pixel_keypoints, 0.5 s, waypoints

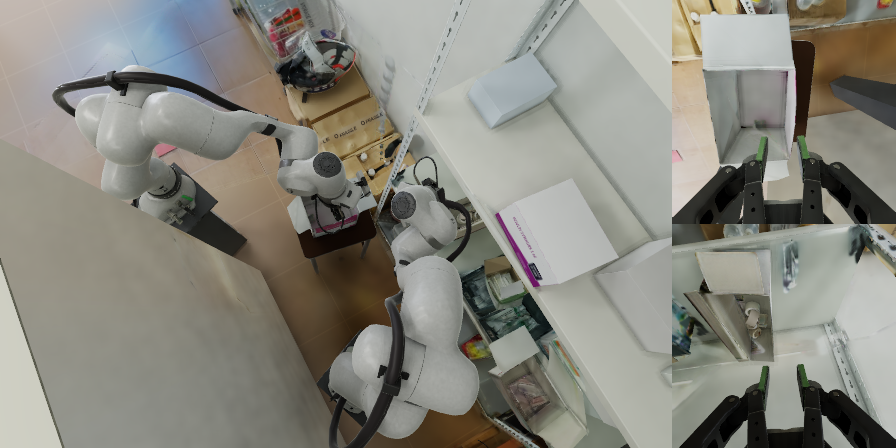R 345 -84 1201, 53 -11 84, -41 -90 14, 38. L -5 -51 1242, 5 27 96, 37 89 -27, 39. Camera 2141, -1 -23 -97

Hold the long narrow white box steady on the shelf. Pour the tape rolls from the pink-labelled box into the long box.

R594470500609479500603458500 L491457500496486502490466499
